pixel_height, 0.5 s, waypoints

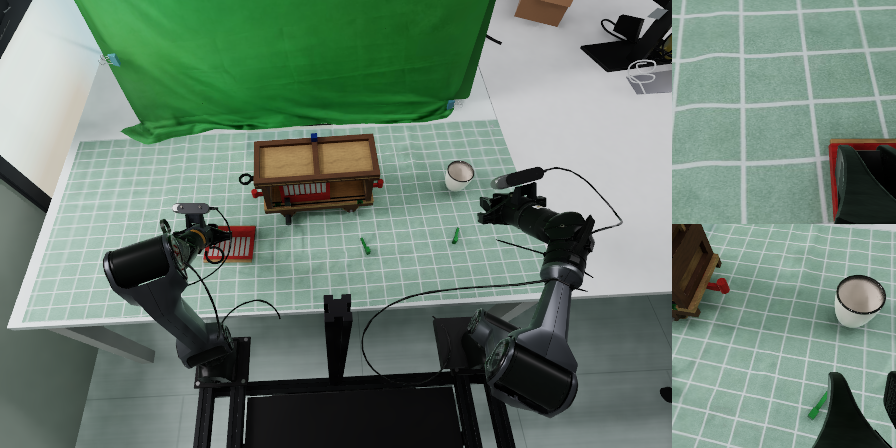R 344 713 449, -22 67 71, 95 1 30, 25. L -332 925 488, 1 77 64, 100 -1 0, 14. Camera 951, 1 88 48, 100 -1 0

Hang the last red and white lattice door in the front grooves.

R437192207494460534483 L197211098508495508486
